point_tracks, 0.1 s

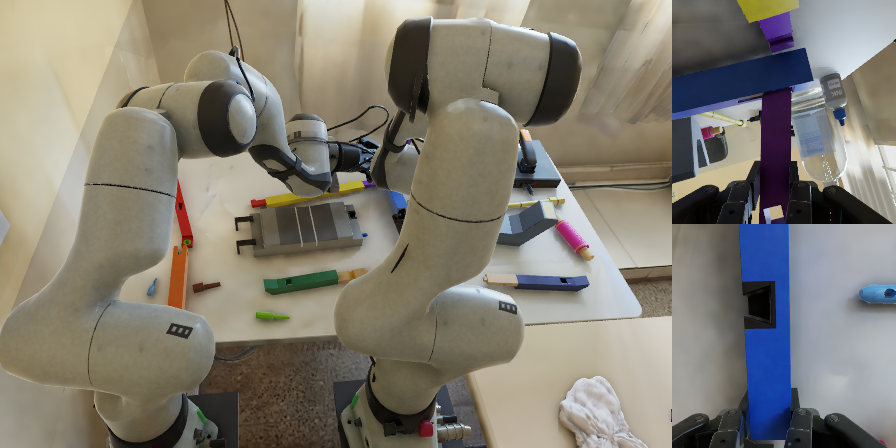R 195 39 1201, -9 68 73, 97 -10 21, 31. L 149 -167 1260, 90 0 43, -21 -87 45, 26. Camera 922, 7 -67 -74
0: (424.1, 205.8, 1.113)
1: (403.9, 240.6, 1.196)
2: (423.0, 238.4, 1.206)
10: (351.9, 157.9, 1.209)
11: (390.1, 153.7, 1.271)
12: (394.7, 167.9, 1.250)

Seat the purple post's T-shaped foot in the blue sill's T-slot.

0: (421.5, 200.4, 1.133)
1: (408.3, 234.0, 1.220)
2: (415.7, 233.1, 1.224)
10: (354.1, 161.0, 1.218)
11: (393.8, 161.9, 1.271)
12: (395.7, 167.9, 1.262)
